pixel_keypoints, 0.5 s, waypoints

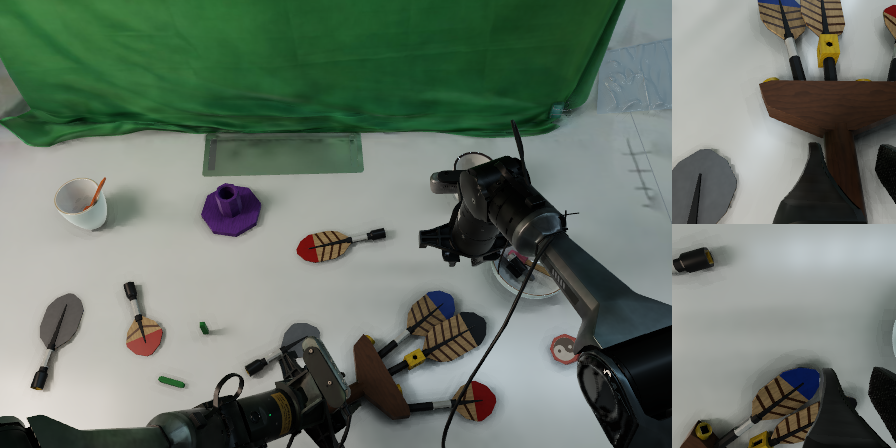R 190 49 827, 5 43 90, 100 -1 -5, 27. L 10 237 776, 62 6 78, 48 76 -43, 40. Camera 824, 2 -51 -86

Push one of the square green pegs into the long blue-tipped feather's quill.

R564539488514582471539618466 L380753451444747487411698478
